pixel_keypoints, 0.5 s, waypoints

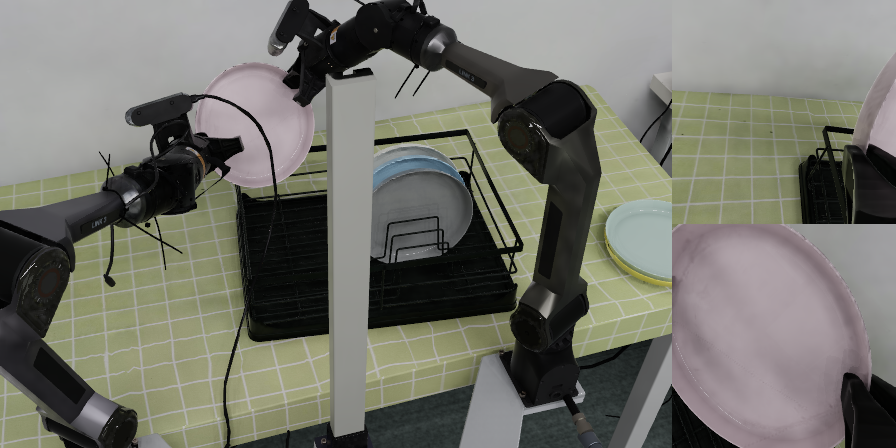R -64 -215 1213, -57 20 80, 34 -83 45, 4. L -195 -110 1172, 0 -28 96, 96 -27 -8, 4. Camera 957, 0 -73 -68

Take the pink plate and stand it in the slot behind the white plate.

R503241500455293500460278499 L349413501377381500351392501
